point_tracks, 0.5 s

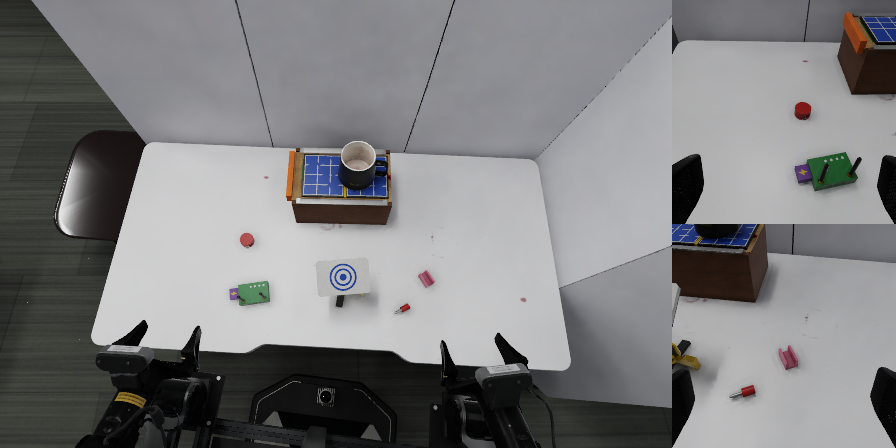R 254 226 715, -12 -65 75, 99 -10 7, 100. L -312 200 714, 10 -62 78, 99 7 -8, 100. Camera 996, 0 -38 -93
0: (500.2, 410.1, 0.625)
1: (440.8, 348.8, 0.711)
2: (502.8, 341.1, 0.719)
10: (136.2, 393.0, 0.620)
11: (200.1, 334.2, 0.709)
12: (138.5, 328.4, 0.719)

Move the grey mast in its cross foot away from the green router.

0: (485.2, 365.0, 0.651)
1: (421.1, 316.9, 0.723)
2: (476.3, 301.4, 0.750)
